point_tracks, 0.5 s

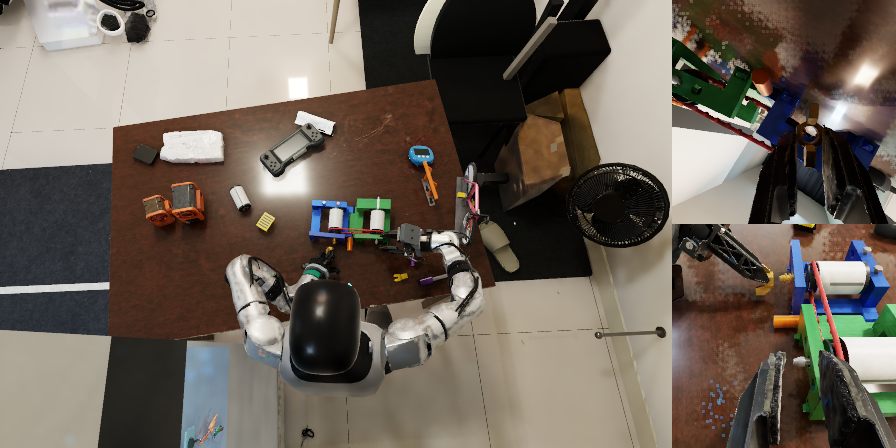R 134 47 1033, -91 -1 41, 15 -94 31, 22. L -20 82 1071, 33 -53 78, -89 9 44, 19. Camera 1078, -1 -31 -95
0: (428.1, 242.5, 0.983)
1: (383.5, 248.3, 1.026)
2: (385.2, 234.0, 1.039)
10: (313.2, 279.6, 0.977)
11: (323.2, 253.0, 1.079)
12: (335.0, 252.2, 1.062)

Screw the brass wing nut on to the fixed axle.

0: (428.2, 242.4, 0.983)
1: (383.5, 248.2, 1.026)
2: (385.2, 233.8, 1.039)
10: (314.2, 279.6, 0.971)
11: (329.1, 252.2, 1.066)
12: (335.1, 251.9, 1.056)
